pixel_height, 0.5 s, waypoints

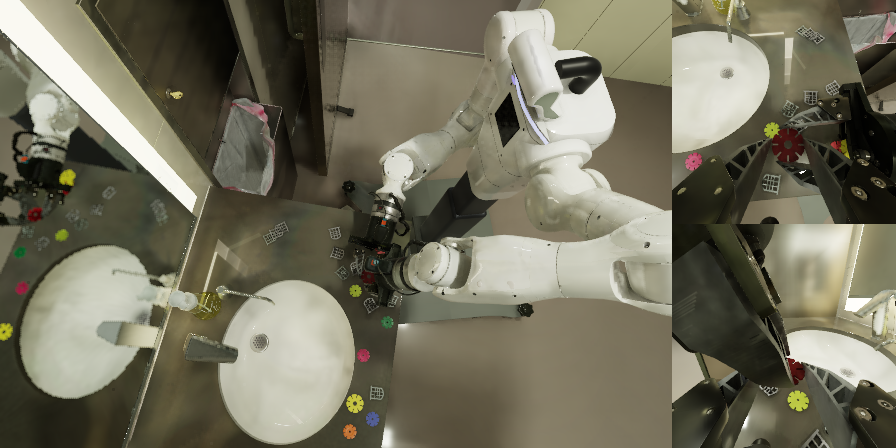R 83 983 178, -27 18 -95, -96 0 28, 37. L 87 970 178, -41 90 13, 27 -2 96, 42. Camera 1071, 0 95 31, 100 0 0

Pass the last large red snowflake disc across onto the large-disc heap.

R370272087506498499494 L371275112500500500508
